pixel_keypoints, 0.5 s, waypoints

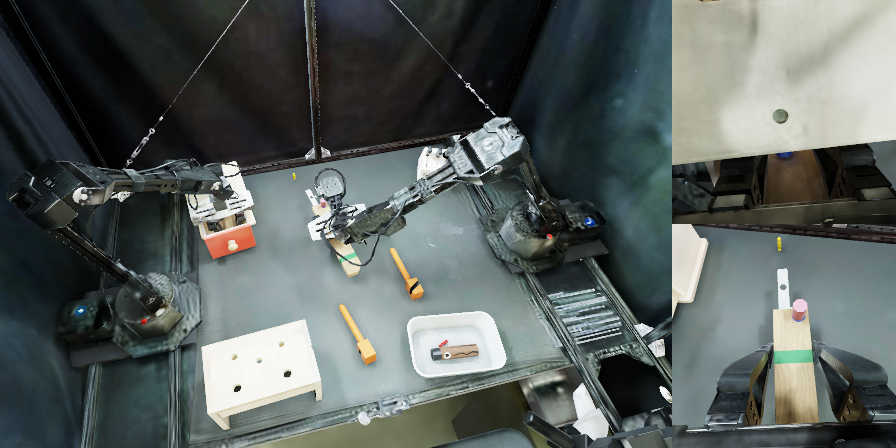R -25 -15 1090, -32 -15 94, 91 -32 26, 42. L -279 12 1083, -3 45 89, 94 -28 18, 33. Camera 905, -1 -61 -79

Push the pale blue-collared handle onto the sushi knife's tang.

R505502500483495502498487498 L382473491401503492384510493
